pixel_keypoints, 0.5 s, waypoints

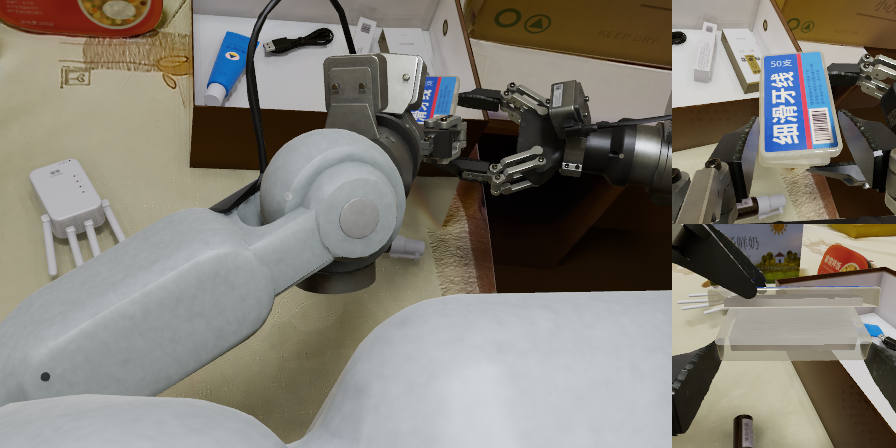R 110 -99 864, -97 -15 19, 23 -82 53, 86. L 87 -100 822, 30 -26 92, 95 7 -29, 51. Camera 829, 20 -51 -84

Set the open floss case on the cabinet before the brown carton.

R721380499597410503611309495 L517376511604331485553352501
